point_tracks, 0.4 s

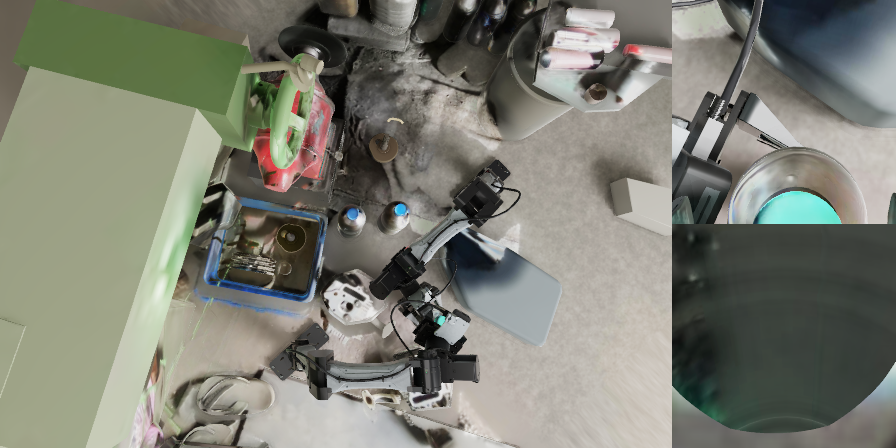R 274 270 1331, 58 81 9, -81 59 -7, 76. L 274 252 1196, 30 -45 84, 87 49 -5, 69. Camera 1502, 0 -14 -99
0: (407.1, 284.4, 1.320)
1: (443.8, 307.6, 1.334)
2: (417.6, 327.5, 1.328)
10: (436.2, 352.8, 1.095)
11: (456.8, 329.9, 1.193)
12: (426.6, 312.6, 1.198)

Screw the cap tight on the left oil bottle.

0: (407.1, 284.3, 1.320)
1: (438.2, 311.7, 1.333)
2: (423.1, 323.2, 1.329)
10: (436.5, 353.1, 1.092)
11: (446.3, 323.8, 1.192)
12: (437.9, 319.0, 1.194)
